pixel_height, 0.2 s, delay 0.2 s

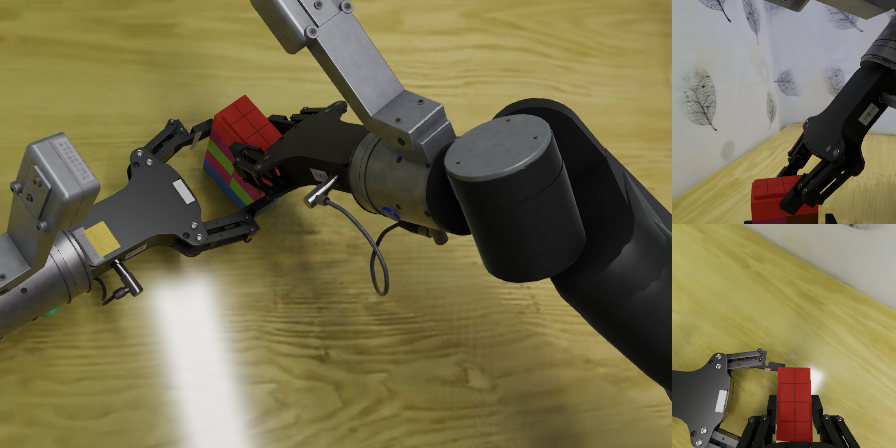R 86 613 317, -43 78 46, 73 0 68, 31. L 62 644 305, 79 9 61, 61 0 -79, 70. Camera 713, 21 90 37, 97 -23 0

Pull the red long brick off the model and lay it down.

R264140100500500500469 L238158069500490499500
